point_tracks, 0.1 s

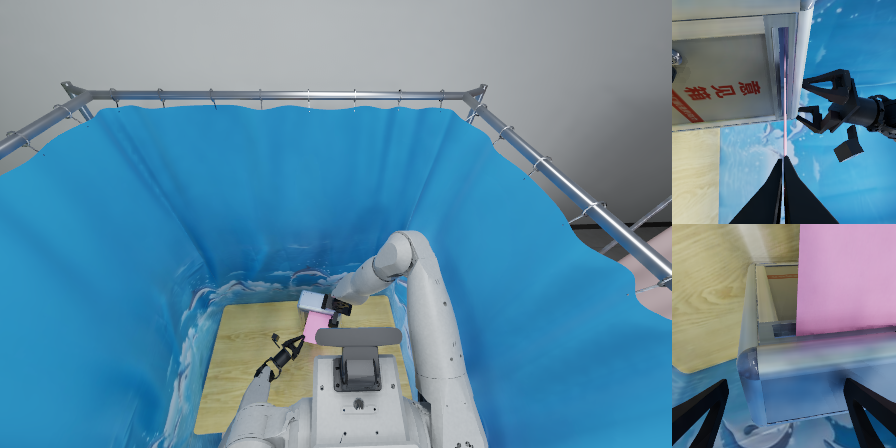R -3 399 1208, -14 50 86, -96 -28 1, 89. L -151 518 1153, 70 -56 44, 1 -61 -79, 1. Camera 1440, 3 -69 -72
0: (339.2, 301.9, 1.105)
1: (346.4, 311.0, 1.208)
2: (324.4, 304.4, 1.208)
10: (281.8, 358.6, 1.100)
11: (302.6, 337.2, 1.144)
12: (303.1, 338.4, 1.161)

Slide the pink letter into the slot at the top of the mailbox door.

0: (339.1, 302.8, 1.105)
1: (346.4, 312.3, 1.206)
2: (324.4, 305.9, 1.207)
10: (282.1, 358.8, 1.108)
11: (302.8, 337.5, 1.150)
12: (303.2, 338.5, 1.167)
